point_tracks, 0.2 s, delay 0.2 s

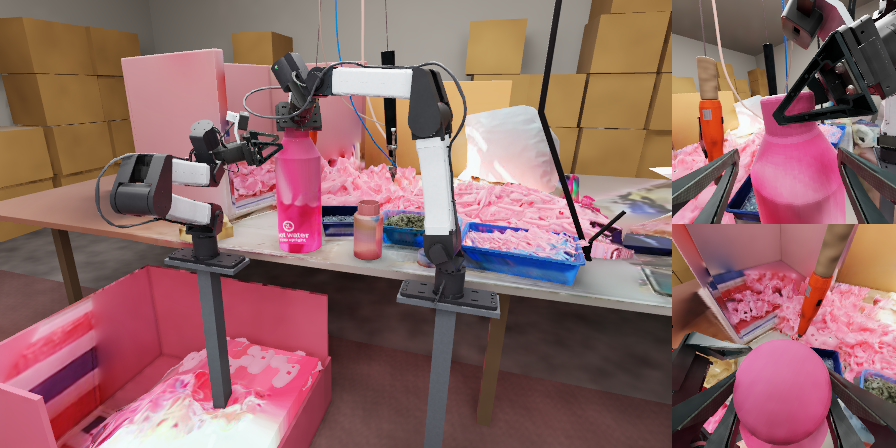R -107 -264 1082, -18 11 98, 98 -6 19, 68. L -165 -223 1088, 96 -27 13, 23 41 -88, 98. Camera 447, 0 -95 -32
0: (300.9, 109.0, 0.965)
1: (280.2, 126.6, 1.074)
2: (312.8, 126.2, 1.090)
10: (232.0, 152.9, 1.073)
11: (277.8, 147.6, 1.036)
12: (273.5, 137.3, 1.140)

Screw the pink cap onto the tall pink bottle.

0: (301.9, 109.6, 0.965)
1: (289.1, 126.7, 1.078)
2: (306.5, 126.9, 1.087)
10: (231.5, 150.6, 1.069)
11: (277.6, 145.1, 1.033)
12: (272.7, 133.4, 1.134)
